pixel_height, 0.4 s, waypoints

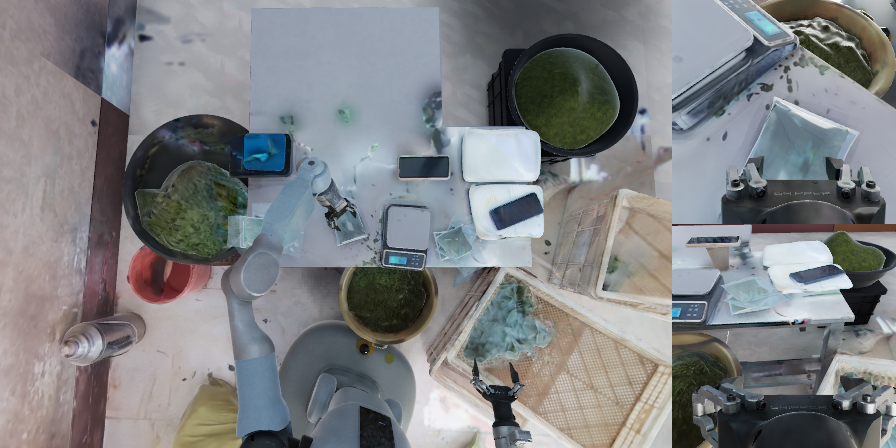R 459 1120 -301, 8 59 80, 100 -1 -9, 104. L 23 1229 125, 33 87 -37, -75 0 -66, 65. Camera 1253, -1 99 10, 100 1 0

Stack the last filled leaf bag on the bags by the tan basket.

L351222113500500500494
